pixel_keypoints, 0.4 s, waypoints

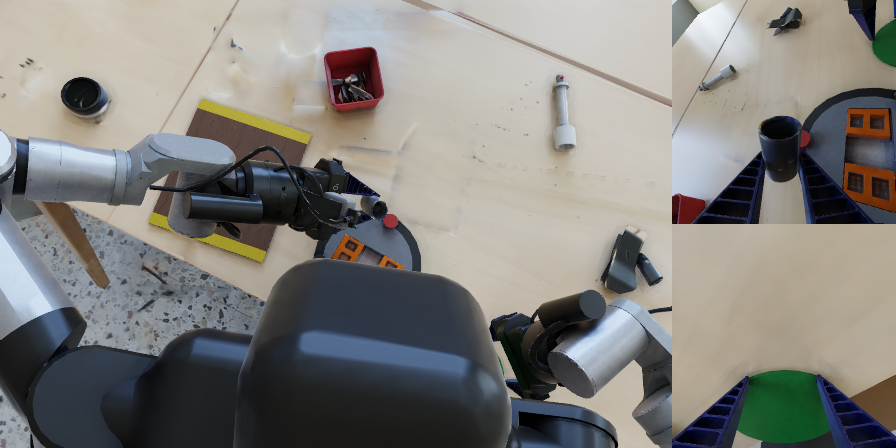R 272 227 942, -12 26 96, 37 91 -20, 70. L 58 -29 899, 86 9 50, -21 96 19, 33. Camera 983, 0 -22 -98

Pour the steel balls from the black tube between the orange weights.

R694700499651663500673744500 L487455471544495481551478486
